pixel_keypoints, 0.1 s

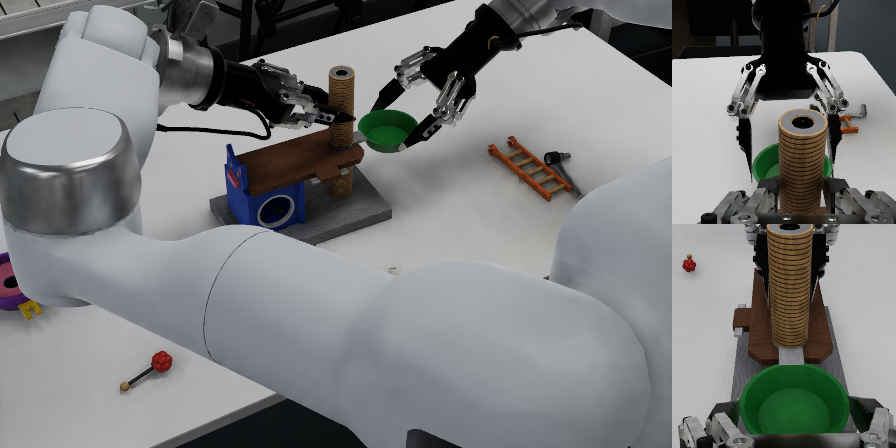R 64 -117 1213, -73 68 10, -45 -59 67, 75. L 6 -134 1158, 81 13 57, 39 61 -69, 30. Camera 807, 0 -75 -66

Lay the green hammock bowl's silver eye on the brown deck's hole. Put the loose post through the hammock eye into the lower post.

R623260500562376512541342489 L418300500509338509502325491
